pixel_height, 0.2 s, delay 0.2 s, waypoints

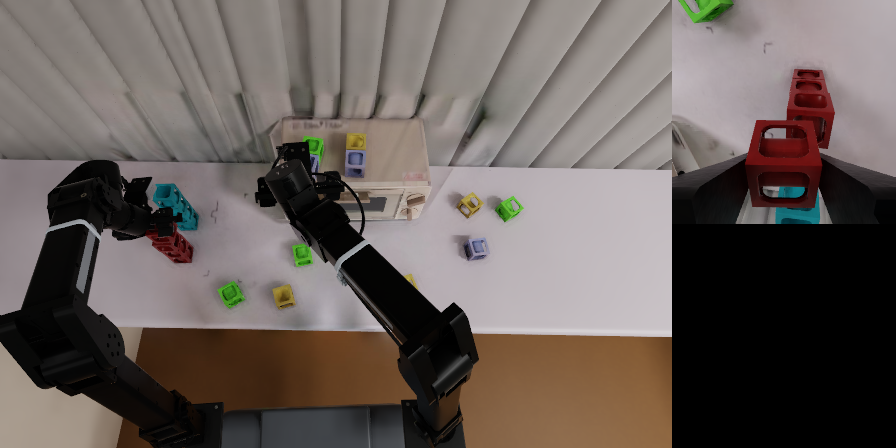R -80 684 410, -18 61 77, -98 -9 -15, 83. L -388 774 332, 10 97 22, -99 12 -5, 44. Camera 960, 0 91 41, 100 0 0

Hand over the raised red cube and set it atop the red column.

R301173274500523495499 L155230176504500514480
